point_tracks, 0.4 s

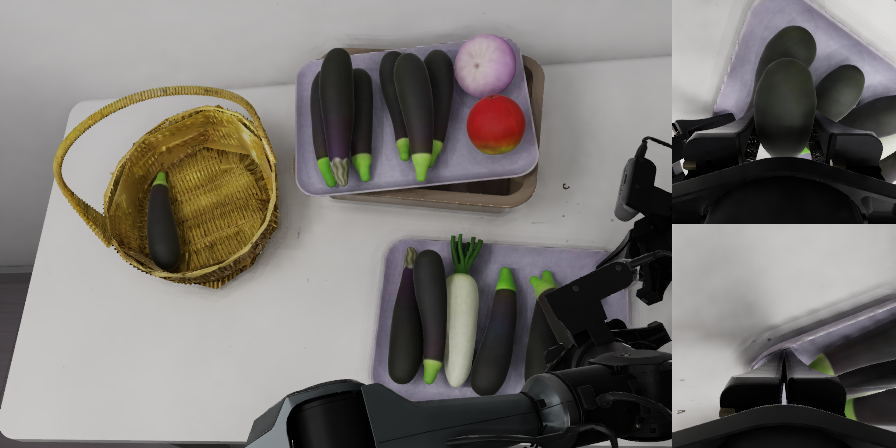R 336 58 859, -47 40 78, -38 71 -60, 0. L 273 139 772, 14 2 99, -88 45 12, 36. Camera 863, -17 -42 -89
0: (693.1, 232.7, 0.765)
1: (609.2, 265.1, 0.865)
2: (606.8, 277.1, 0.853)
10: (608.3, 369.9, 0.654)
11: (558.1, 360.2, 0.776)
12: (605.1, 338.3, 0.769)

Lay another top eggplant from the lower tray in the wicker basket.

0: (693.1, 232.7, 0.765)
1: (609.2, 265.1, 0.865)
2: (606.8, 277.2, 0.853)
10: (509.4, 332.5, 0.611)
11: (484.5, 329.2, 0.732)
12: (520.6, 311.4, 0.726)
